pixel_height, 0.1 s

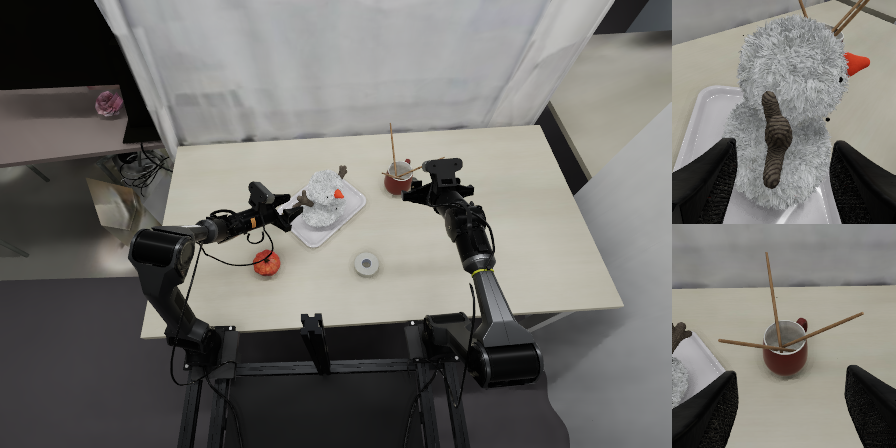R 221 735 518, -8 55 83, 100 0 9, 63. L -136 888 549, 74 36 56, 65 -16 -75, 57. Camera 1041, -1 88 48, 100 1 0

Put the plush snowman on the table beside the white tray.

R428181306500500500499 L301202134501498501488
